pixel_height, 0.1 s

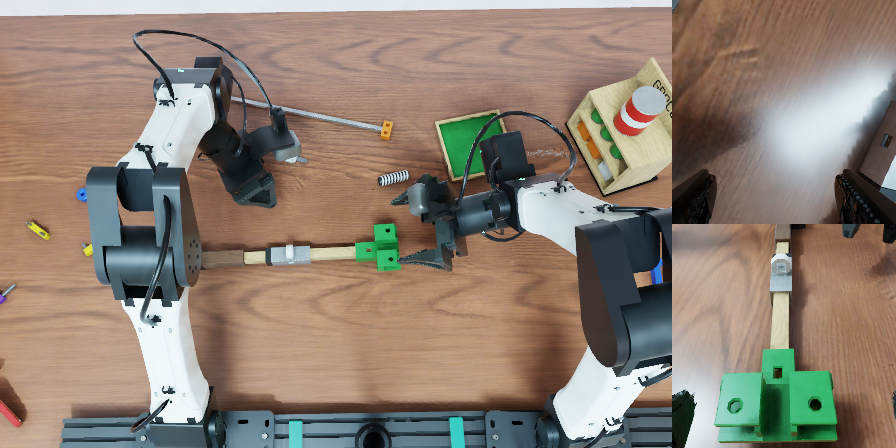R 72 825 278, -90 44 -6, -5 1 100, 93. L -150 853 362, 35 92 -17, 40 -32 -86, 55. Camera 905, -3 94 33, 100 4 0

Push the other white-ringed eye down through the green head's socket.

R402231079500500500501 L264161052517533458501
